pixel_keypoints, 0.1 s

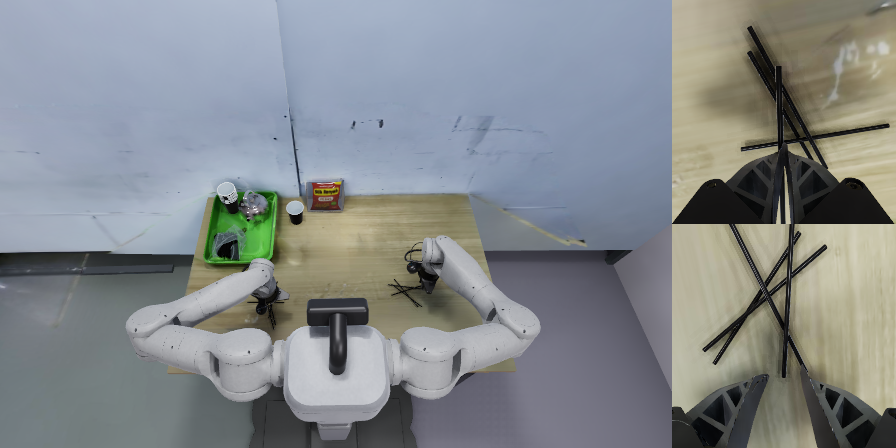R 324 229 1369, -1 56 83, 11 -82 56, 31. L -233 282 1329, 0 46 89, -99 -14 7, 3. Camera 1309, 1 -56 -83

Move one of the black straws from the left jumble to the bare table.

R594570500587599502586585497 L451596504453613502456612504
